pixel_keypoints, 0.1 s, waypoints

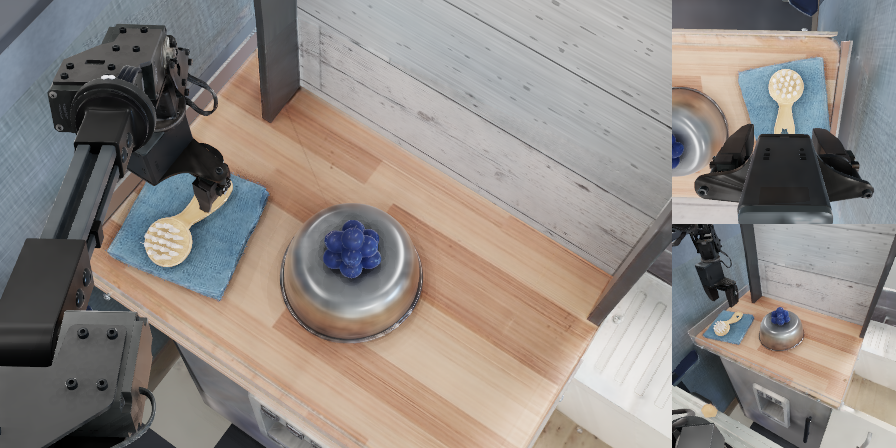R -120 -40 761, 1 41 91, -84 -50 23, 55. Camera 779, 0 -39 -92

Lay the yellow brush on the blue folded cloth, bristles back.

R316286483386449486304372487
